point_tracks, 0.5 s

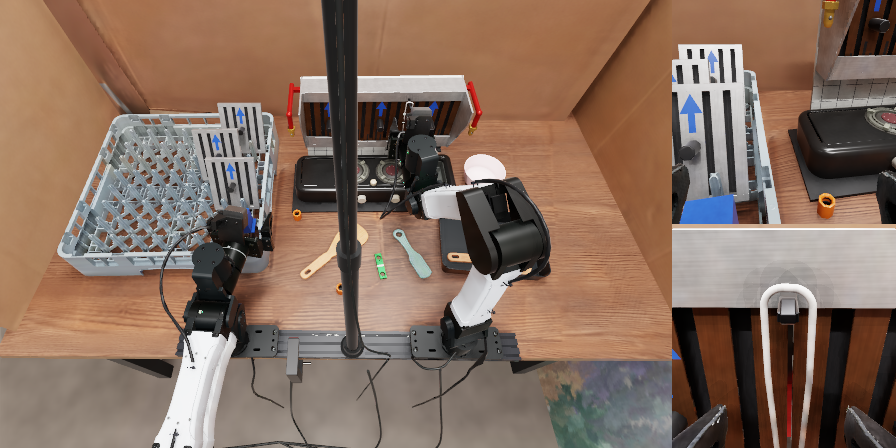R 172 -250 891, -1 -85 53, 100 -1 0, 52. L -194 -22 815, 20 -80 57, 98 15 -12, 88. Camera 880, -1 -52 -86
0: (411.9, 159.2, 0.827)
1: (391.3, 123.0, 0.891)
2: (420.4, 122.5, 0.891)
10: (230.7, 259.7, 0.747)
11: (272.9, 218.0, 0.809)
12: (227.5, 210.9, 0.822)

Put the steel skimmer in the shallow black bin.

0: (412.0, 159.0, 0.827)
1: (402.1, 122.6, 0.891)
2: (410.2, 122.5, 0.891)
10: (230.7, 259.7, 0.746)
11: (272.8, 218.0, 0.809)
12: (227.4, 210.8, 0.822)
